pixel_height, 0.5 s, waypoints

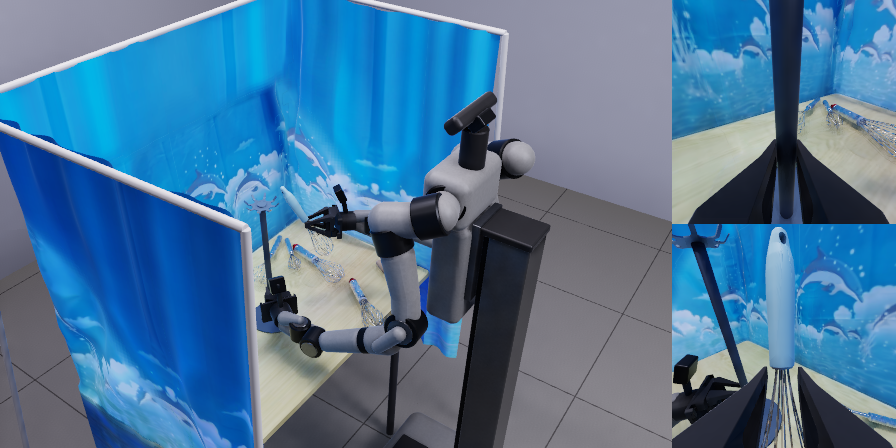R -79 1128 1654, -99 -5 -16, -17 13 98, 28. L -185 1270 1526, -34 1 94, 94 -3 34, 17. Camera 1378, 0 56 83, 100 0 0

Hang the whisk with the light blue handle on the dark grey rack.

R304220280517491510472 L271290108500500500495
